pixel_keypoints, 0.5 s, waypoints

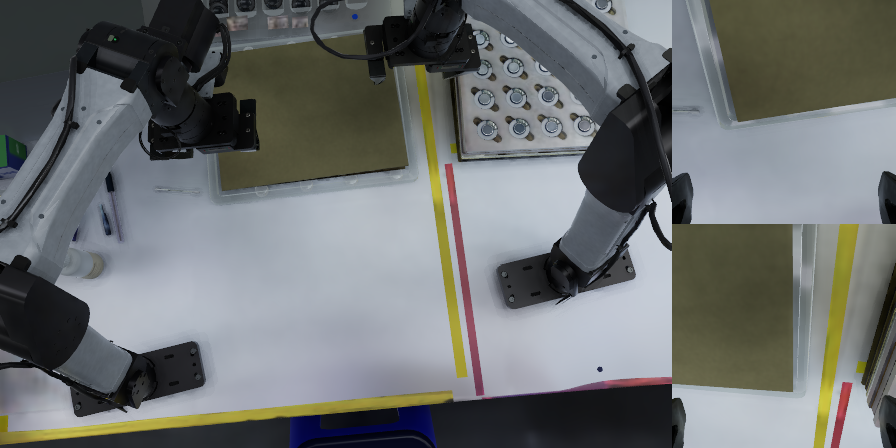R 104 -210 761, -9 22 97, 99 -10 12, 97. L -158 -107 751, 18 20 96, 98 -8 -17, 94. Camera 870, -3 -17 -99

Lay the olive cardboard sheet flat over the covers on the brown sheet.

done
